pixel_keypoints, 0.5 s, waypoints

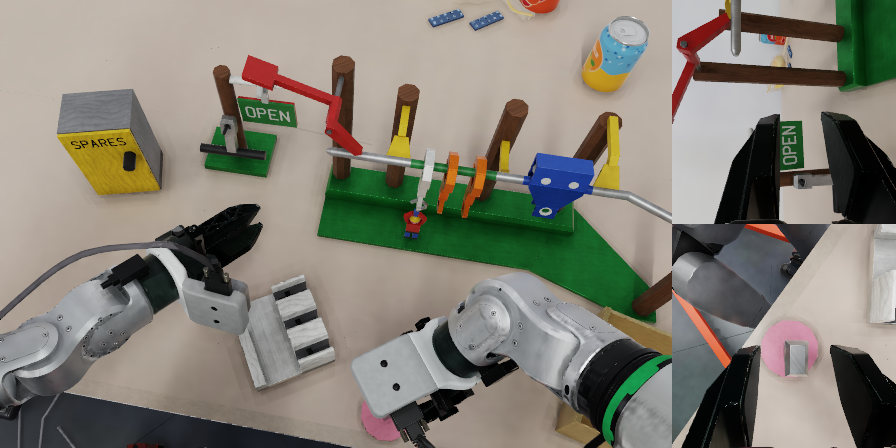R 55 167 561, -45 59 67, -44 -80 41, 40. L -85 -3 590, 72 -50 49, -3 68 73, 23. Camera 662, 0 -46 -89

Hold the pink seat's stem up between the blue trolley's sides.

R639649456565757477555727448 L338621514448549494449513479
